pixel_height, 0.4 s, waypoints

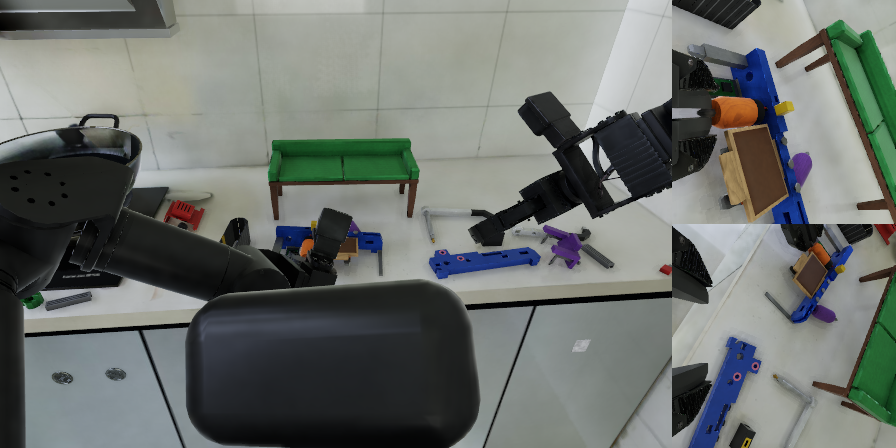R 253 389 572, -36 77 53, 83 0 56, 55. L -59 530 658, -10 46 88, 94 34 -7, 8. Camera 562, 0 55 83, 100 0 0

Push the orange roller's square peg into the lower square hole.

R489228173500500500501 L307259032500500500492
